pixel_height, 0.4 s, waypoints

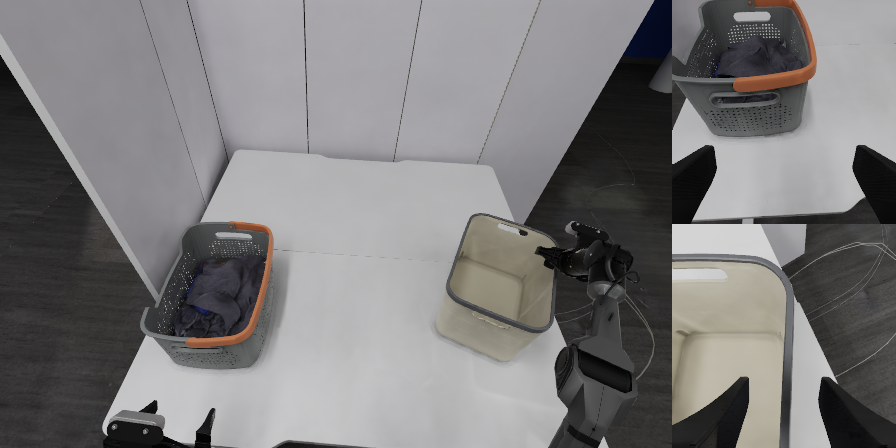R 605 710 563, 20 81 55, 89 9 -45, 51. L -256 679 193, 10 51 86, 99 1 -12, 100. Camera 938, 2 71 70, 100 -3 0

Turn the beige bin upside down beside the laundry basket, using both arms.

R553270188493501503449 L182409260
